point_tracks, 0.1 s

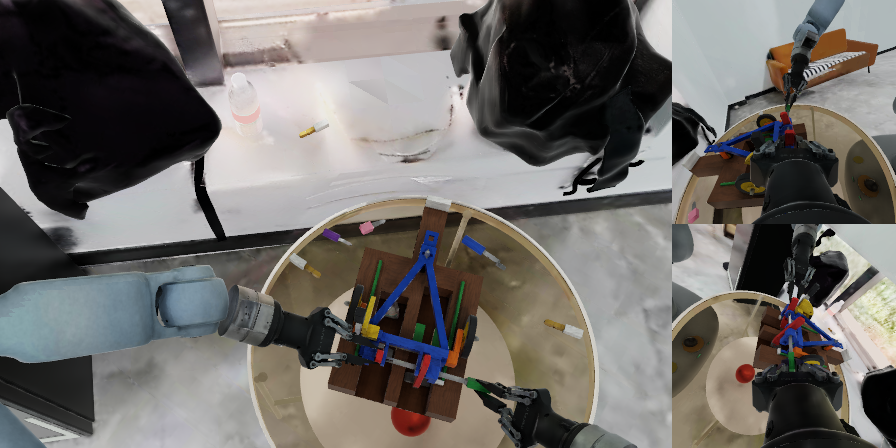R 223 253 1049, -57 -26 78, 23 -96 -15, 13. L 60 202 1038, 87 32 38, -27 94 -19, 19. Camera 1232, 0 -40 -92
0: (541.9, 424.8, 0.955)
1: (476.9, 396.7, 1.051)
2: (482.5, 377.1, 1.046)
10: (305.8, 334.5, 0.993)
11: (371.5, 367.5, 1.034)
12: (378.1, 342.6, 1.042)

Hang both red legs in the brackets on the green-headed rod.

0: (538.0, 423.8, 0.955)
1: (473.7, 394.1, 1.050)
2: (478.4, 377.7, 1.046)
10: (305.8, 334.6, 0.993)
11: (372.0, 365.9, 1.035)
12: (377.6, 344.4, 1.041)
